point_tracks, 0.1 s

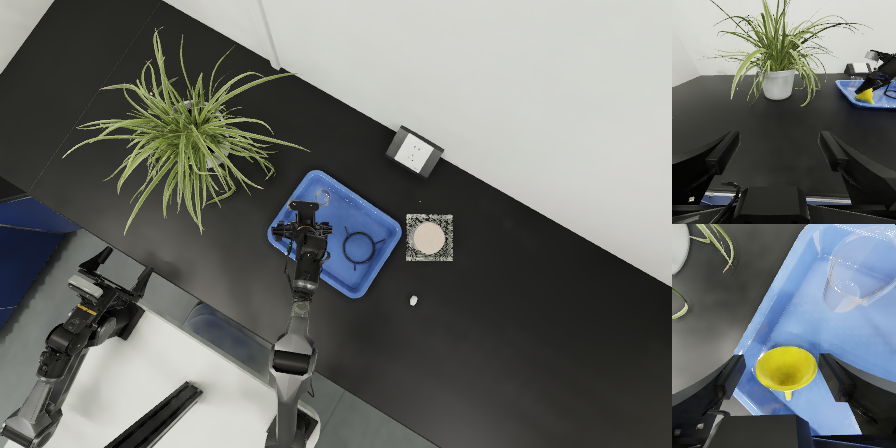R -108 5 1089, -24 -25 94, 97 0 24, 80. L -542 96 992, 43 -81 39, 88 47 -1, 97. Camera 1126, 0 -12 -99
0: (305.1, 237.6, 0.977)
1: (280.9, 225.7, 1.077)
2: (315.6, 225.5, 1.101)
10: (96.7, 301.9, 0.945)
11: (147.9, 271.5, 0.992)
12: (108.5, 250.4, 0.993)

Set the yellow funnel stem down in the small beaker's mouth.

0: (305.5, 237.5, 0.979)
1: (283.3, 225.5, 1.081)
2: (314.8, 225.6, 1.103)
